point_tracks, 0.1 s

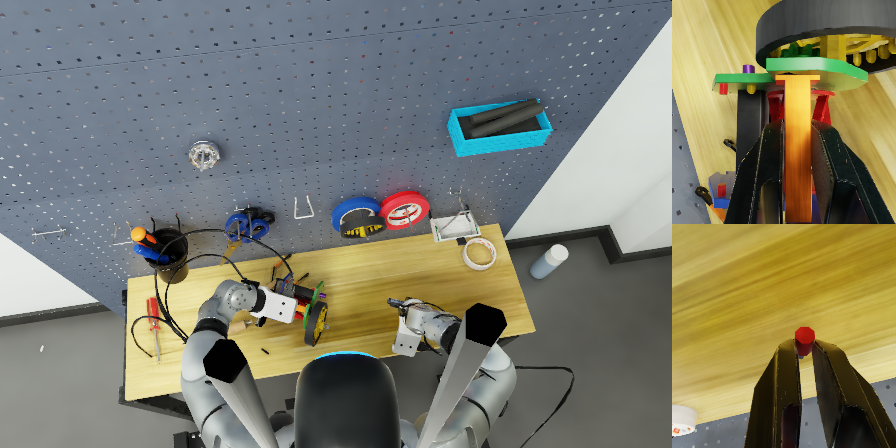R 162 198 1113, -5 6 100, -97 -23 -3, 9. L -93 182 1053, 65 24 72, -25 96 -9, 13. Camera 1128, 1 -43 -90
0: (416.3, 315.0, 0.993)
1: (411.3, 309.9, 1.114)
2: (399.2, 307.2, 1.113)
10: (251.8, 299.8, 0.966)
11: (292.1, 313.7, 1.052)
12: (296.0, 299.1, 1.054)

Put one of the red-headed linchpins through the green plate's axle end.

0: (410.8, 310.5, 0.973)
1: (399.0, 309.9, 1.091)
2: (391.1, 306.5, 1.090)
10: (250.6, 299.3, 0.965)
11: (292.0, 309.3, 1.051)
12: (294.2, 300.4, 1.053)
